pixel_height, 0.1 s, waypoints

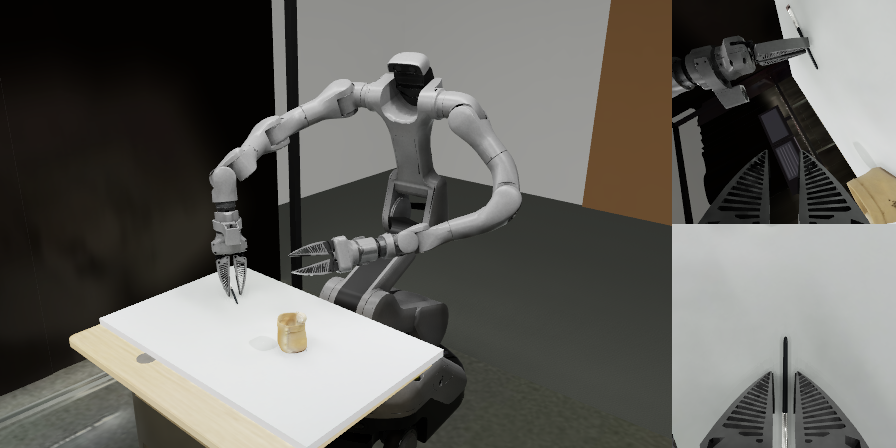R -303 830 1696, 8 97 -24, -95 0 -32, 27. L -112 701 1607, -92 1 -39, 20 88 -44, 38. Base. Camera 847, 0 34 94, 100 0 0

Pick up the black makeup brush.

R234291017499500500486 L296263146501500500501 B500500500
